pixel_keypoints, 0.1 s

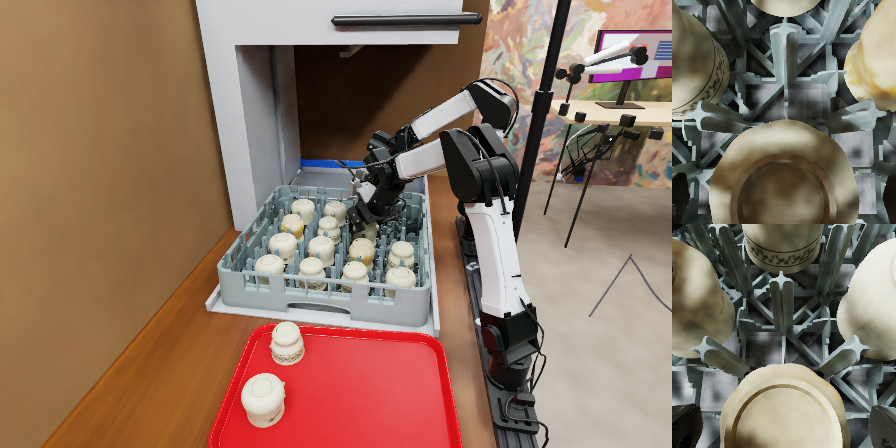R 101 -52 1144, -51 86 5, -57 -38 73, 80. L 84 5 1052, -28 53 80, 83 -28 48, 94. Camera 624, -2 -87 -49

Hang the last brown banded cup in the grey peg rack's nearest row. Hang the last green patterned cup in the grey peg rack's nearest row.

R554423500545484497522465503 L546465499545495497515511500
